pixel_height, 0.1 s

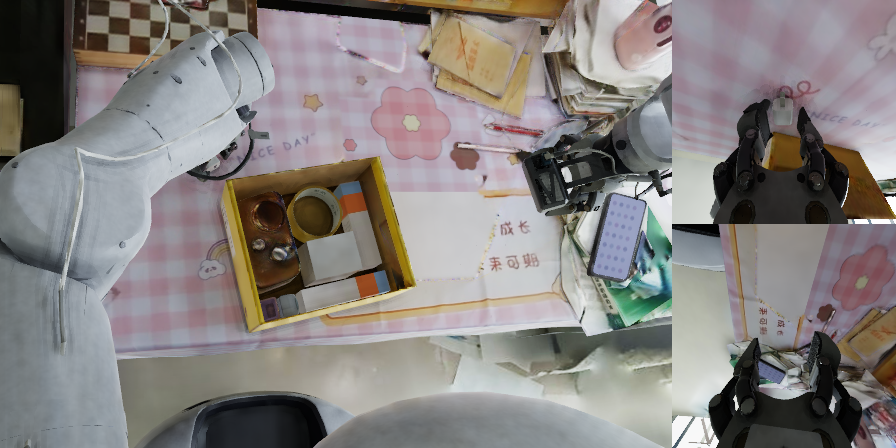R 501 670 284, -17 98 -4, -27 0 96, 68. L 35 847 350, 0 100 0, 79 0 61, 35. Camera 870, 26 92 28, 96 -27 0

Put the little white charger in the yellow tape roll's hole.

R543189200500500500501 L208159022500500500465
